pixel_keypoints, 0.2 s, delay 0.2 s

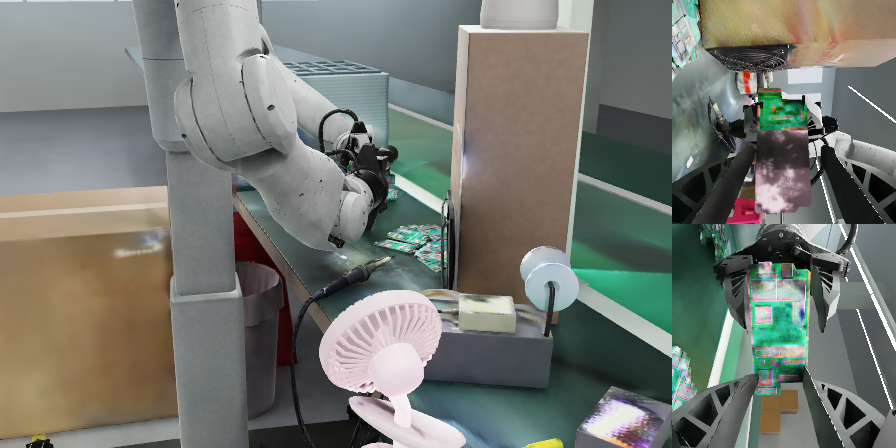R 90 -89 1282, 40 -29 87, 0 -95 -32, 38. L 58 -98 1307, 9 31 -95, -4 -95 -31, 56. Camera 450, 0 -95 -31

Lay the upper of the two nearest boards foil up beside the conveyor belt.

R525451500549446499550407501 L523400500530402504531441497
